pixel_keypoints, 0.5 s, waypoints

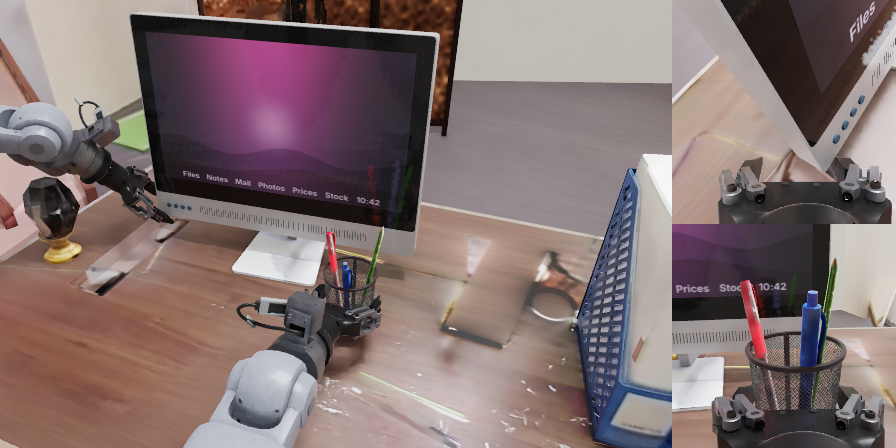R 31 110 866, 38 -29 88, 92 22 -32, 81. L -353 -31 1111, 49 42 77, 35 71 -61, 72. Camera 637, 0 -83 -55

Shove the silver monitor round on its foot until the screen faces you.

R490650500492590499546611501 L294422516341483520335440513
